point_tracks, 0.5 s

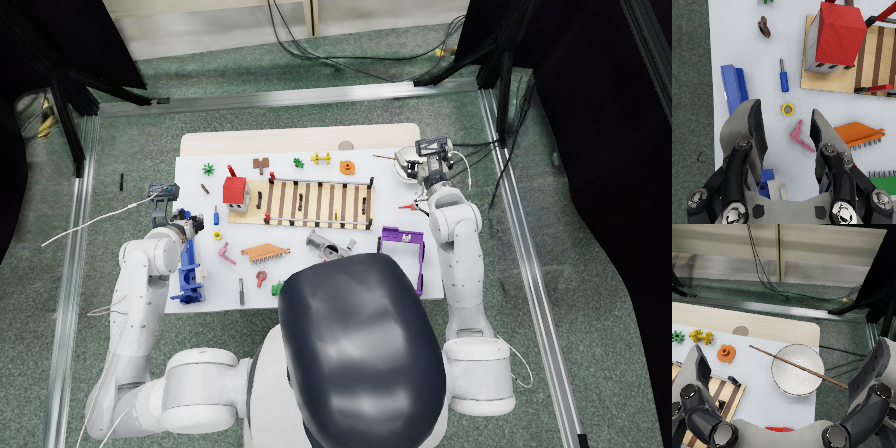R 215 -199 1110, -22 -81 55, 97 -22 7, 126. L -374 -17 1132, 7 -36 93, 99 -9 -11, 40. Camera 1235, 0 -34 -94
0: (435.7, 181.9, 1.044)
1: (392.2, 152.6, 1.105)
2: (446.8, 140.8, 1.115)
10: (174.3, 235.4, 1.021)
11: (204.3, 216.6, 1.129)
12: (182.6, 218.7, 1.136)

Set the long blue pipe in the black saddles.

10: (160.7, 257.4, 1.042)
11: (191.5, 240.0, 1.153)
12: (171.0, 243.2, 1.160)
